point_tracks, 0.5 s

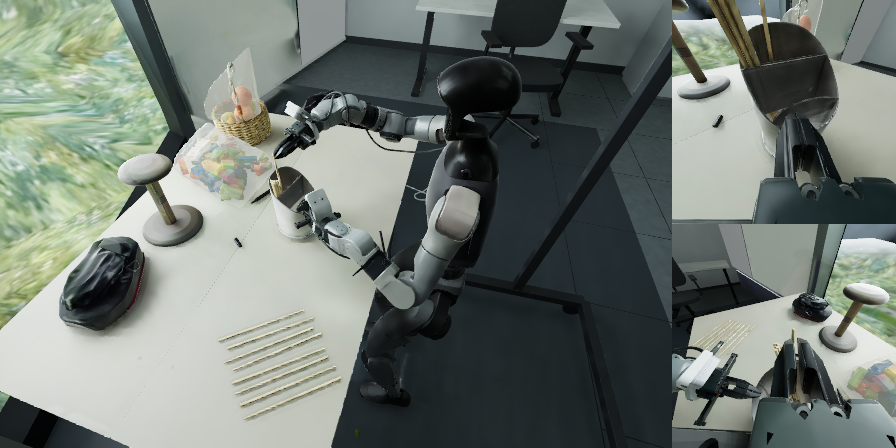R -141 -167 851, -71 65 -27, -68 -54 49, 3. L -83 -43 926, -55 -43 72, 83 -41 39, 0. Camera 757, 0 -69 -72
0: (313.8, 126.8, 0.883)
1: (280.8, 157.5, 0.846)
2: (275.1, 153.3, 0.857)
10: (328.8, 227.3, 0.839)
11: (307.8, 206.1, 0.929)
12: (301.3, 209.1, 0.922)

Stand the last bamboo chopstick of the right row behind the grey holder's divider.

0: (311.4, 143.5, 0.914)
1: (281.2, 176.1, 0.878)
2: (272.8, 169.3, 0.896)
10: (329.0, 227.6, 0.840)
11: (308.1, 207.3, 0.931)
12: (301.6, 210.4, 0.924)
